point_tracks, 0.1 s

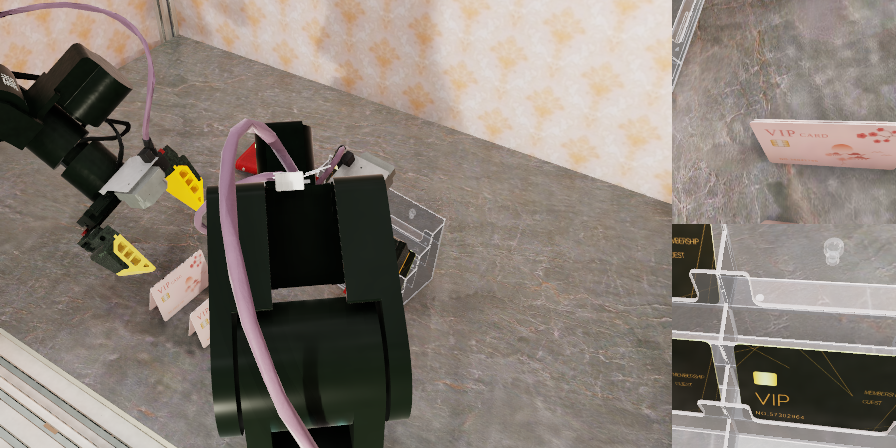R 23 16 793, 41 6 91, 80 45 -39, 92. L -194 11 776, 71 65 29, -47 73 -49, 92. Camera 652, 0 -74 -68
0: (311.1, 232.8, 0.684)
1: (318.3, 216.6, 0.815)
2: (394.6, 259.7, 0.771)
10: (87.1, 164.1, 0.742)
11: (141.0, 269.5, 0.749)
12: (197.8, 199.0, 0.804)

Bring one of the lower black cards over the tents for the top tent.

0: (322.0, 232.3, 0.697)
1: (333.3, 219.6, 0.828)
2: (406.6, 264.0, 0.778)
10: (87.3, 164.2, 0.742)
11: (141.3, 269.7, 0.748)
12: (198.3, 198.6, 0.804)
